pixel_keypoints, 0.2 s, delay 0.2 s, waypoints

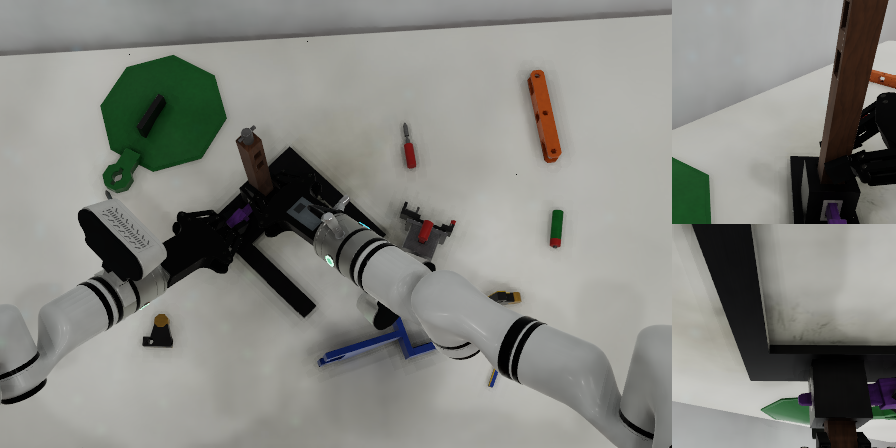R -89 -47 1023, -62 -43 66, -69 69 -20, 20. L -130 0 1050, 56 -40 73, 73 65 -20, 14. Camera 1038, 0 -29 -96

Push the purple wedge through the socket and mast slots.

R486507501431436498420453501 L331558498409514499386482500
